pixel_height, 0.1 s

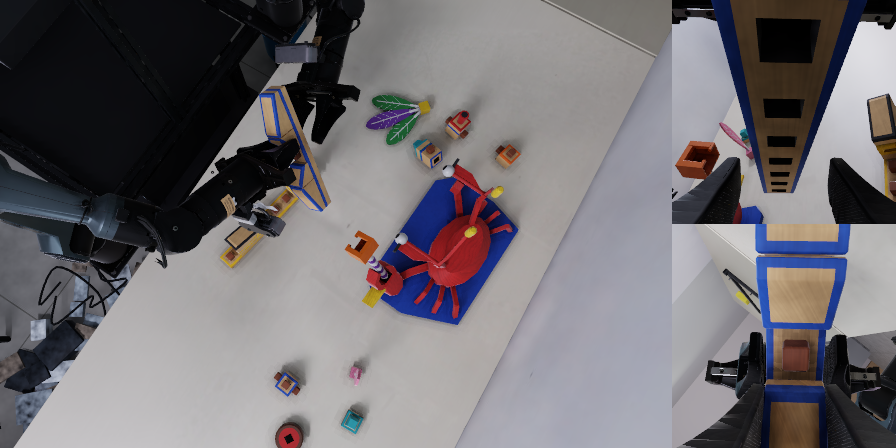R -83 723 280, 60 38 71, -75 59 31, 31. L -50 750 316, -26 19 -95, -75 58 32, 51. Camera 964, 0 98 21, 100 0 0

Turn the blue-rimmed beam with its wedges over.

R283148241500500500469 L303138227494501499501
